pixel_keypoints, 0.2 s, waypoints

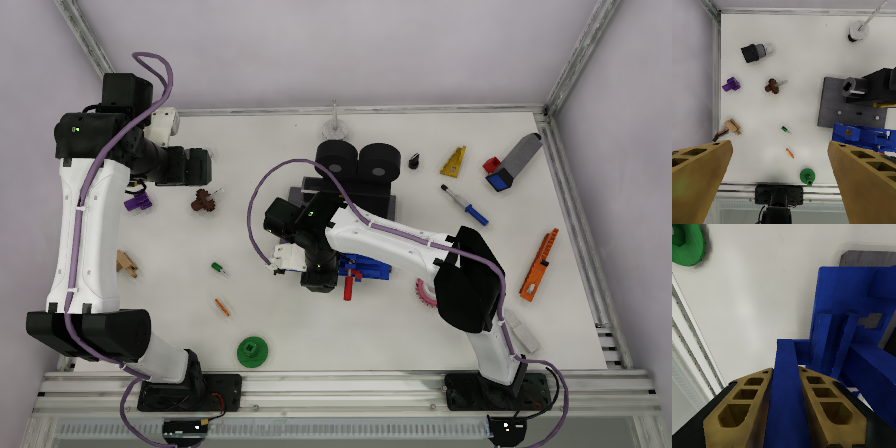R -29 110 925, -1 49 87, 10 -87 49, 18. L -289 -88 806, 1 9 100, 100 -1 -1, 93. Camera 966, -2 -49 -87

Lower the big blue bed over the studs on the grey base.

R483517531485564532486551522 L308402500
